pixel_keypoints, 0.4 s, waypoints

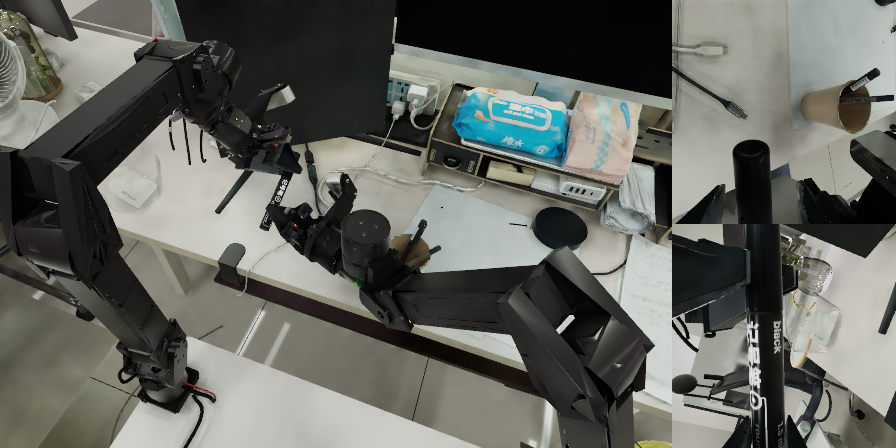R -97 -17 715, -77 -45 46, 29 39 87, 15. L -78 -86 733, 64 46 62, 68 3 -73, 36. Camera 726, 0 -62 -78

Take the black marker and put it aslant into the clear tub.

R497538499436480508441488491 L394358502462421507443423501
